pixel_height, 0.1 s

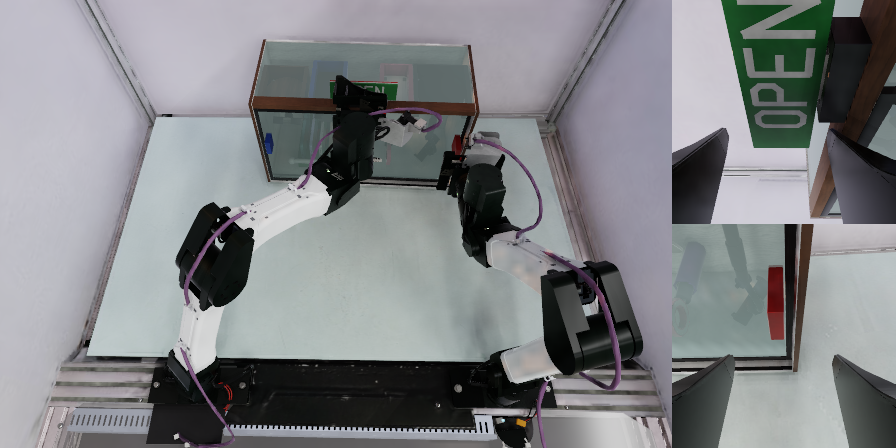R 261 771 600, 8 17 98, 100 0 -8, 68. L 1 633 678, 6 -1 100, 0 100 1, 69. Camera 955, -2 86 51, 100 2 0

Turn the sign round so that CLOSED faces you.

R462166184500500500501 L343090323499500500501
